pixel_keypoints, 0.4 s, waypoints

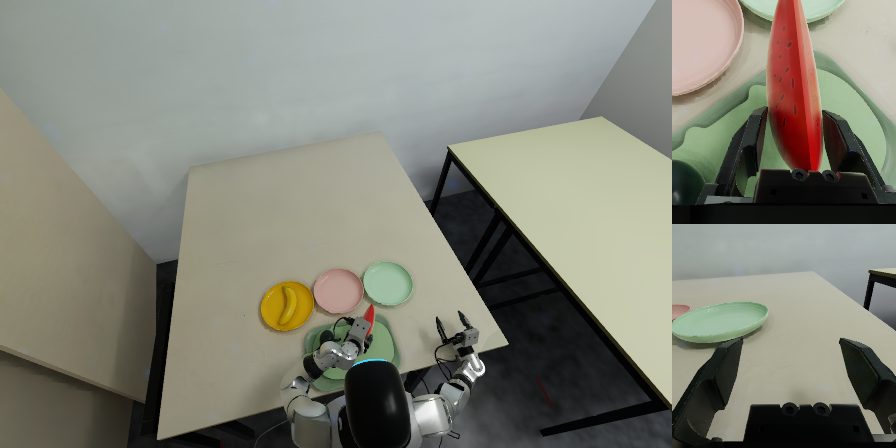R 397 326 1054, -27 -80 54, 96 -18 21, 82. L 93 366 1012, 39 -10 92, 87 36 -33, 45. Camera 1091, -3 -65 -76

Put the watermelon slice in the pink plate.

R629690500 L498632593510613596505611579
